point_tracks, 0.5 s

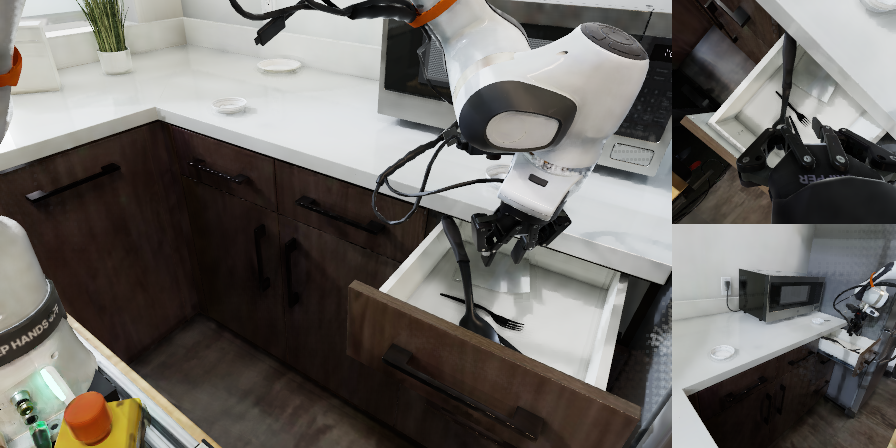R 256 51 683, -4 66 75, 99 -7 11, 44. Camera 398, 1 -84 -55
0: (530.1, 202.4, 0.593)
1: (482.0, 258.5, 0.679)
2: (521.3, 255.2, 0.686)

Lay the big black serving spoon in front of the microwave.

0: (508.9, 193.9, 0.590)
1: (463.2, 246.1, 0.683)
2: (504.5, 246.2, 0.685)
